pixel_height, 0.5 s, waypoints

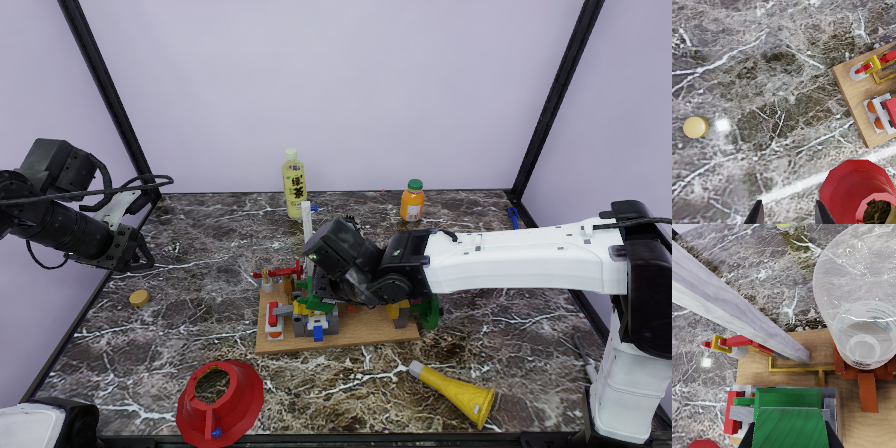R -20 498 424, -35 68 64, 92 39 9, 35. L -339 429 408, 22 88 42, 95 -9 -30, 30. Camera 653, -1 65 76, 100 1 0

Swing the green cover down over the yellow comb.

R323280149503502504487 L141261224500500500501
